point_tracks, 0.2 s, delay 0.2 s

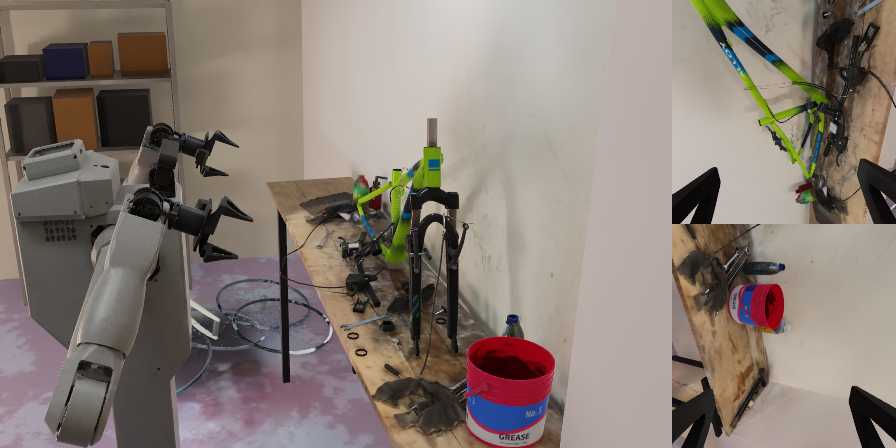R -207 29 1598, 90 32 30, 40 -87 -29, 89. L -317 -192 2198, 91 31 28, -38 89 24, 89. Base. Camera 1067, 0 -94 -34
0: (187.5, 219.9, 1.562)
1: (231.4, 259.0, 1.614)
2: (249.8, 215.7, 1.583)
10: (191.5, 146.1, 2.165)
11: (223.7, 176.5, 2.211)
12: (236.5, 143.1, 2.185)
base: (0.000, 0.000, 0.000)

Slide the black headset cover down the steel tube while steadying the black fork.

0: (187.5, 219.9, 1.562)
1: (231.5, 258.9, 1.614)
2: (249.8, 215.8, 1.583)
10: (191.4, 146.1, 2.165)
11: (223.8, 176.5, 2.211)
12: (236.5, 143.1, 2.185)
base: (0.012, 0.001, 0.000)
